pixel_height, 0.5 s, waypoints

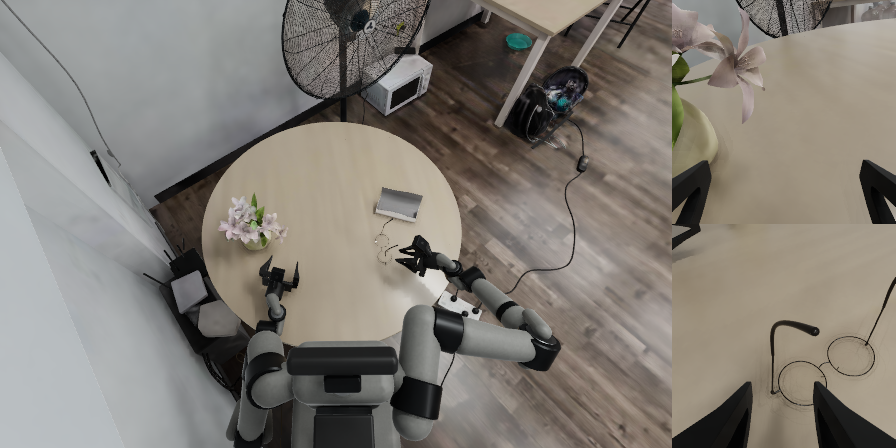R 195 1108 490, -83 43 34, 40 5 91, 36. L -210 1137 485, 19 8 98, 96 18 -20, 89. Camera 1201, -2 87 49, 100 2 0

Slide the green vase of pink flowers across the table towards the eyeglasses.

R401256093500500500501 L261262067512468502501
